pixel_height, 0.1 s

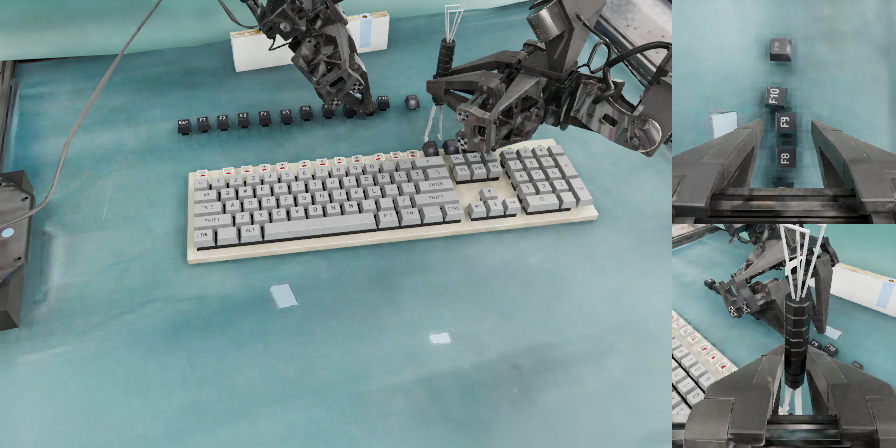R 114 368 544, -79 13 60, 61 0 79, 11. L 40 456 632, 59 80 9, 18 -2 -98, 32. Camera 487, 1 74 67, 100 -1 0

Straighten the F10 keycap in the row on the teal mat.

R441076120500500500489 L371084041503500498501
